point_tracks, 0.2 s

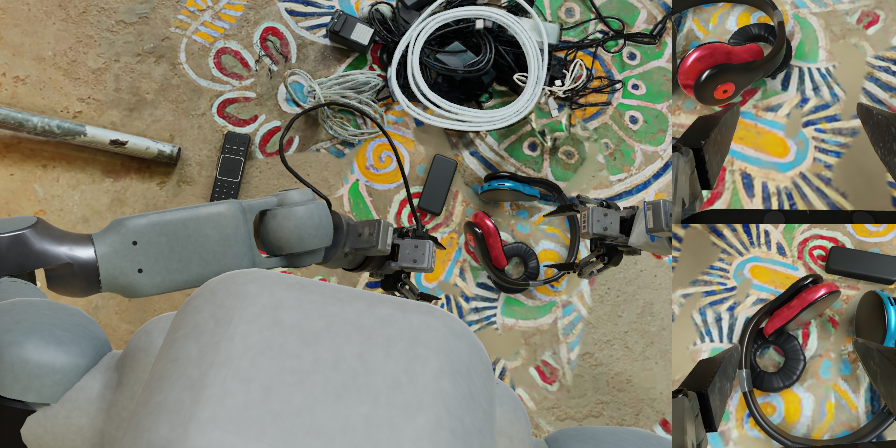R 318 25 1255, -65 11 75, 3 -98 17, 75. L 155 74 1252, 70 23 67, -11 97 -22, 75. Camera 1373, 0 -17 -99
0: (620.0, 232.5, 1.164)
1: (548.2, 272.3, 1.247)
2: (547.5, 209.9, 1.263)
10: (386.8, 256.9, 1.171)
11: (437.0, 304.6, 1.242)
12: (442.2, 242.5, 1.263)

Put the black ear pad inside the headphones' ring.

0: (621.4, 231.9, 1.162)
1: (549.3, 271.9, 1.245)
2: (548.6, 208.8, 1.261)
10: (386.2, 257.2, 1.171)
11: (436.5, 305.6, 1.241)
12: (441.9, 242.3, 1.262)
